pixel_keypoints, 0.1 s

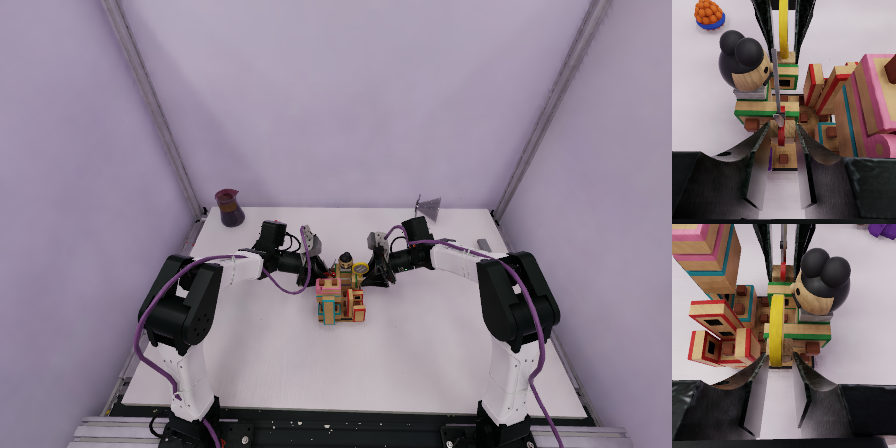R 79 154 859, -93 27 24, -2 -70 71, 23. L -19 148 854, 97 18 17, 0 70 -72, 24. Camera 825, -1 -70 -71

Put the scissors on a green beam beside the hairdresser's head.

R569567501528586512527578493 L452573503494588510494579491
